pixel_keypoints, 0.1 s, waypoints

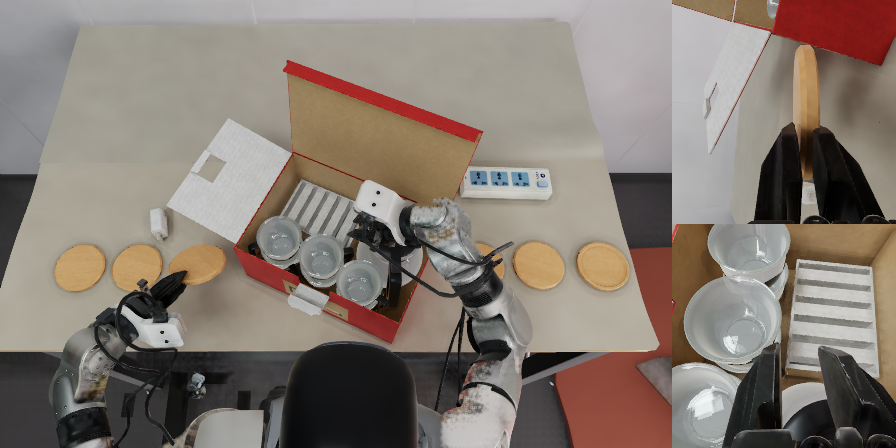R 33 8 795, -69 6 72, 32 -87 37, 21. L -245 89 787, 52 -55 65, 8 79 60, 7. Camera 876, -1 -43 -90

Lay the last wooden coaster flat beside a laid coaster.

R552498528490523516495495516 L312659549355584553353572558
